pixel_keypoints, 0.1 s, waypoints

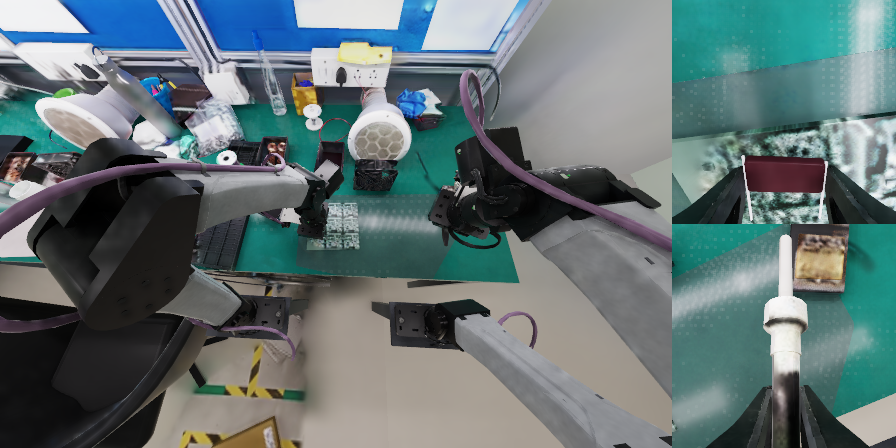R 253 -15 434, 20 5 98, 91 37 -20, 14. L -59 15 579, 1 37 93, 18 -92 36, 43. Camera 563, -2 -35 -94

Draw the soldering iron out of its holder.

R619497513583498508592499523 L476483501481503487480512514
